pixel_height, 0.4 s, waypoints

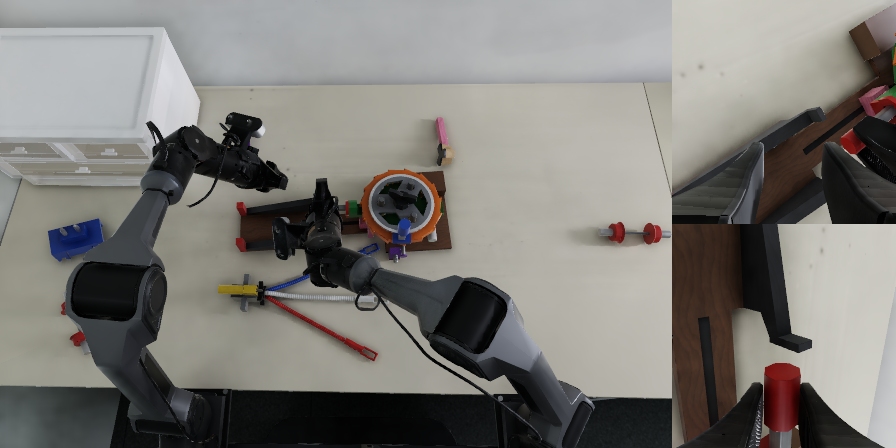R -61 902 390, -6 72 69, -2 -69 72, 17. L -151 837 430, 48 85 22, 82 -34 -47, 30. Camera 989, -4 93 37, 100 4 0

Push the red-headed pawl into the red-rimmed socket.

R327210085500502500483 L273178152500500500499
